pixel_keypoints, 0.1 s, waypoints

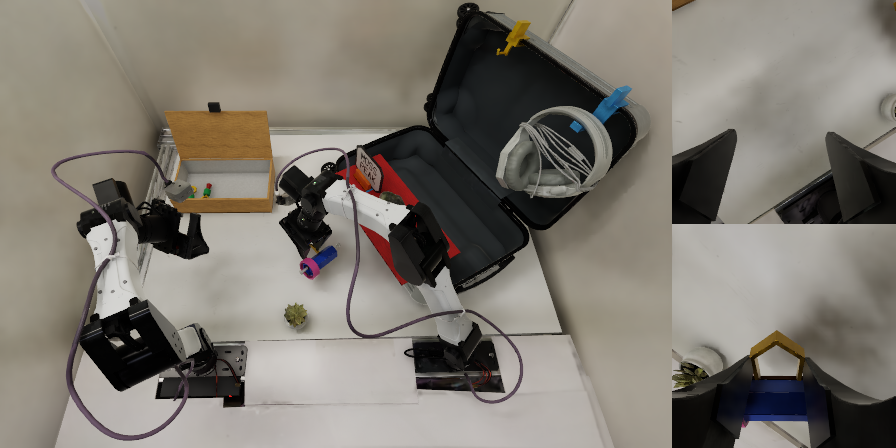R -74 68 980, -31 51 80, 69 -46 56, 43. L -342 43 871, 43 -2 90, 87 26 -41, 80. Camera 950, 2 -52 -86

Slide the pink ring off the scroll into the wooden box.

R476494473457521493463516468 L327533564387542528365513549
